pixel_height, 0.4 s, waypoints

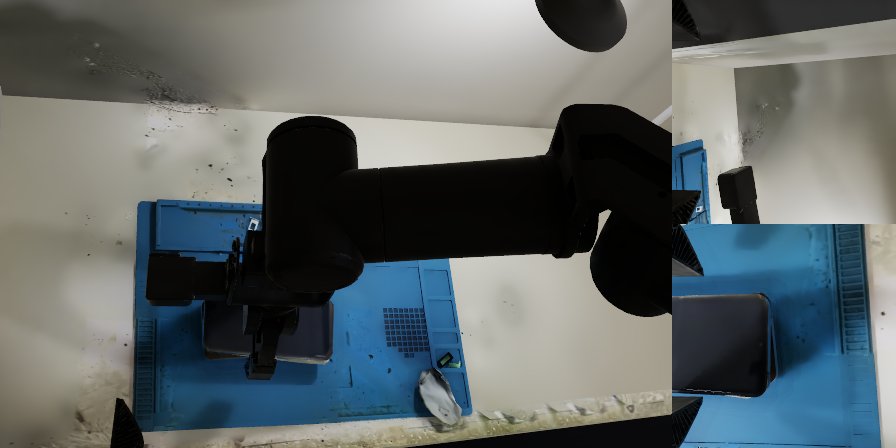R 169 806 224, 10 99 0, -2 1 100, 92. L -40 608 107, 0 23 97, 100 0 0, 108. Camera 846, 29 87 40, 95 -32 0

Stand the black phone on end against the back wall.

R256324038500500500501
